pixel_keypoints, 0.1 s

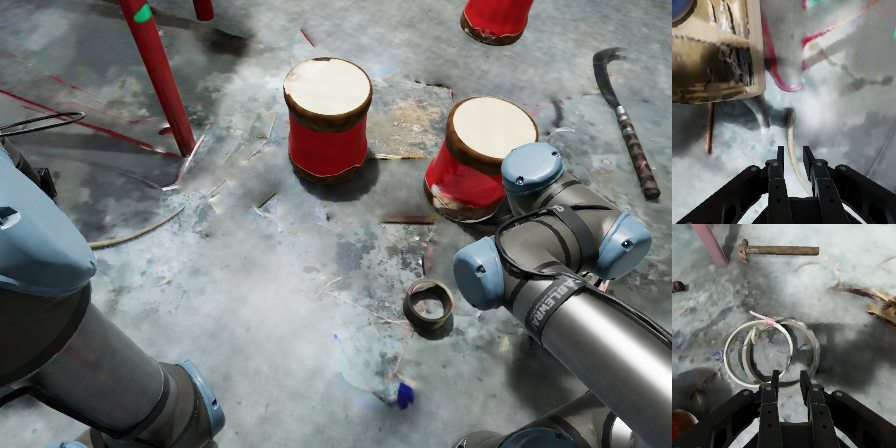R 397 91 787, 47 55 69, -26 84 -48, 30. L -551 -5 840, -5 52 85, -3 -85 52, 27. Camera 847, 5 -52 -85

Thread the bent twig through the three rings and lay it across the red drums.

R708527513717564507715596511 L182441500222479502214514498
